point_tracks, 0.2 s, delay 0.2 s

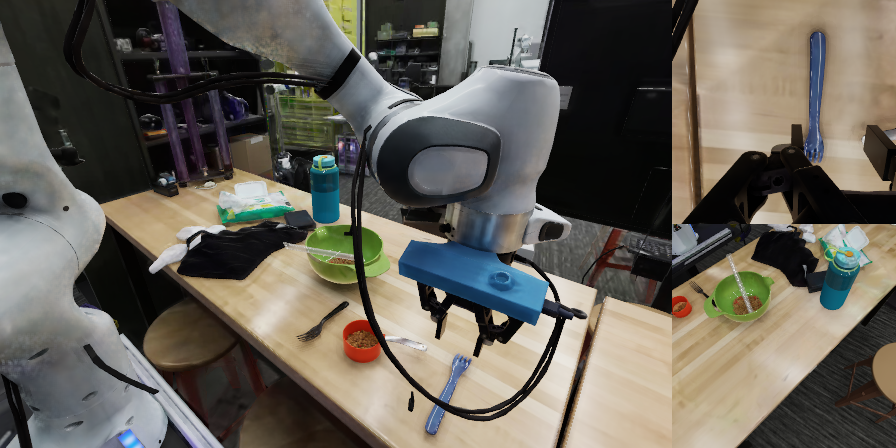R 176 163 467, 2 89 46, -80 -26 54, 50. Camera 497, -2 -89 -46
0: (474.4, 269.0, 0.411)
1: (485.5, 350.2, 0.448)
2: (435.7, 327.7, 0.486)

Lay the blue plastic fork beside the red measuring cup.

0: (471.3, 267.4, 0.409)
1: (482.9, 349.0, 0.446)
2: (433.2, 326.6, 0.484)
